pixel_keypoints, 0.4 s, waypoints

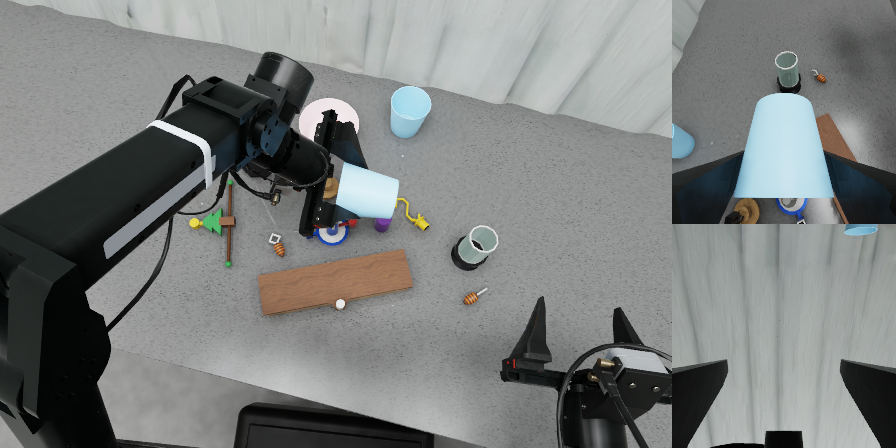R 273 100 483, 14 -89 43, -99 -14 3, 84. L 30 -45 600, 67 31 68, -19 95 -25, 70. Camera 743, 2 -36 -93

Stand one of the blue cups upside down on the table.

L465419556523505539528439544
